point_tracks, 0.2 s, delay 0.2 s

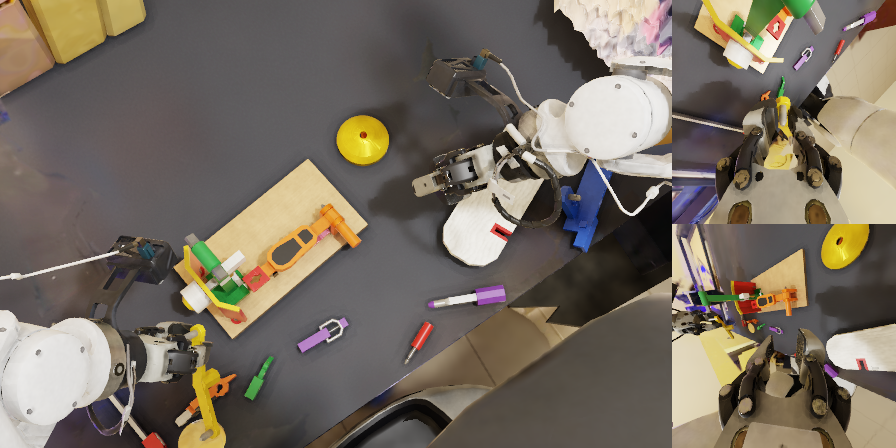R 110 -47 873, -69 22 69, 66 -21 72, 31. L -160 144 832, 45 9 89, 89 8 -45, 14. Camera 1001, 0 -27 -96
0: (513.9, 156.0, 0.790)
1: (415.6, 188.6, 0.855)
2: (439.9, 181.4, 0.892)
10: (120.4, 359.1, 0.725)
11: (207.2, 353.1, 0.825)
12: (183.1, 348.5, 0.840)

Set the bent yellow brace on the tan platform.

0: (513.6, 175.7, 0.803)
1: (410.8, 207.0, 0.851)
2: (431.8, 207.2, 0.892)
10: (152.8, 349.1, 0.721)
11: (243.2, 333.4, 0.813)
12: (230.2, 328.8, 0.825)
